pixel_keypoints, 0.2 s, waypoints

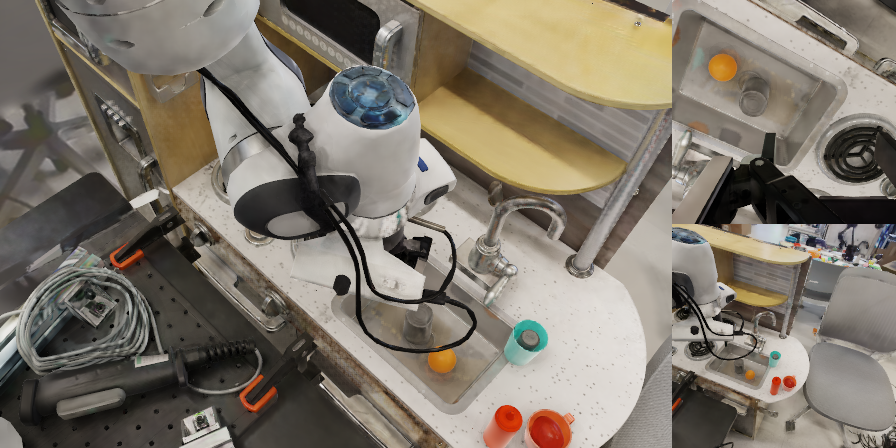R 42 59 803, 3 49 87, -96 -23 16, 73. Camera 856, 0 -58 -82

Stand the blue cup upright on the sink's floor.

R510461519544541520477525514
